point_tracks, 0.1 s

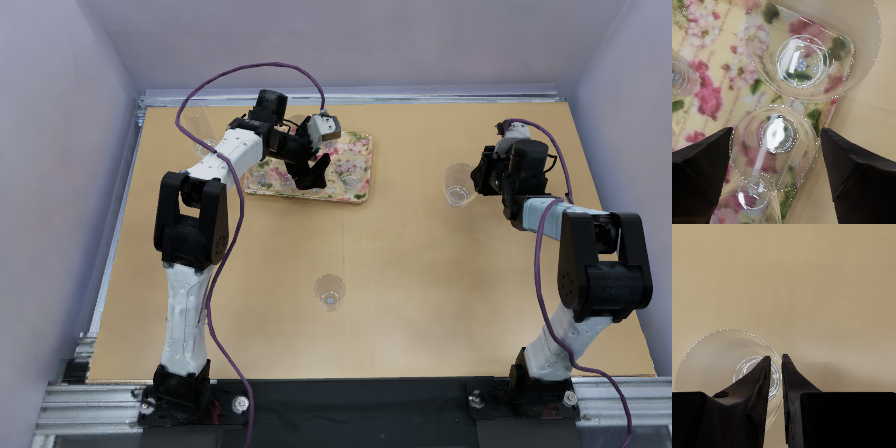R 314 -114 1084, -19 -50 84, 98 -4 20, 10. L -39 -125 1106, 73 12 67, 30 83 -48, 72. Camera 972, -1 -49 -87
0: (503.2, 197.2, 0.983)
1: (471.1, 172.6, 1.081)
2: (483.4, 172.4, 1.087)
10: (275.6, 157.9, 1.025)
11: (324.7, 185.0, 1.084)
12: (313.1, 153.6, 1.128)

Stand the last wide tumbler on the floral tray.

0: (504.6, 182.3, 0.943)
1: (473.2, 158.6, 1.043)
2: (481.8, 158.5, 1.046)
10: (274.8, 154.7, 1.009)
11: (324.6, 183.9, 1.067)
12: (312.2, 150.9, 1.114)
